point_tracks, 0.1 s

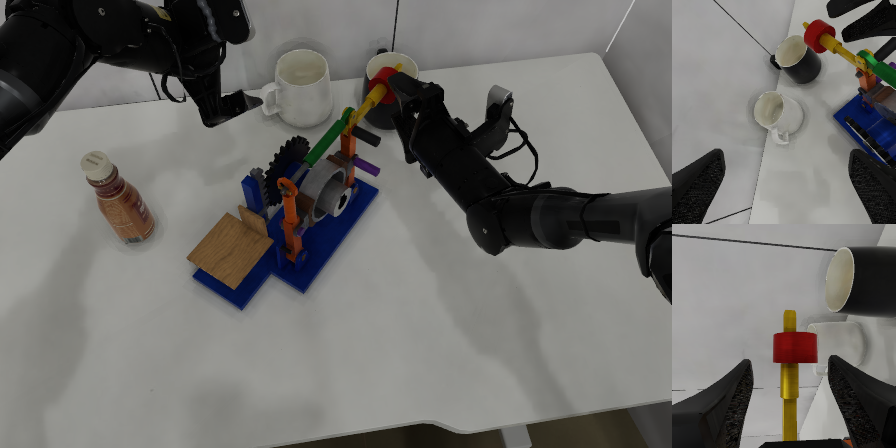R 85 -160 694, -44 -71 55, 15 55 82, 58. L -111 -183 600, 40 -13 91, 31 95 0, 94. Camera 687, 0 -50 -86
0: (453.2, 159.8, 0.627)
1: (399.7, 77.1, 0.662)
2: (402.9, 121.4, 0.726)
10: (162.6, 42.0, 0.491)
11: (253.0, 109.4, 0.600)
12: (221.3, 13.0, 0.600)

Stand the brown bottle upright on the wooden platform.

0: (455.0, 162.1, 0.627)
1: (401.5, 79.1, 0.661)
2: (404.5, 123.5, 0.725)
10: (123.6, 65.4, 0.479)
11: (226.8, 120.5, 0.586)
12: (183.6, 35.6, 0.590)
